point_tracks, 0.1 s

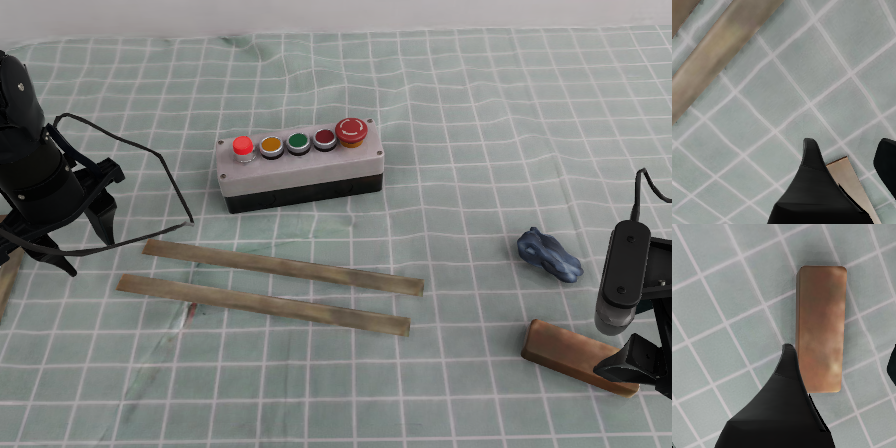R 249 99 487, -27 46 85, 44 -73 53, 63. L -267 27 588, 4 63 78, 66 -60 45, 40. Camera 517, -3 -60 -80
0: (738.8, 287.4, 0.385)
1: (610.3, 377.2, 0.465)
2: (625.9, 298.8, 0.509)
10: (32.6, 170.7, 0.494)
11: (109.0, 232.6, 0.601)
12: (60.2, 267.6, 0.574)

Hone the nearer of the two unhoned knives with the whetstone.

0: (744.5, 291.8, 0.381)
1: (614.1, 383.9, 0.459)
2: (627.6, 303.1, 0.504)
10: (55.3, 178.6, 0.486)
11: (125.3, 236.0, 0.596)
12: (84.2, 278.8, 0.564)
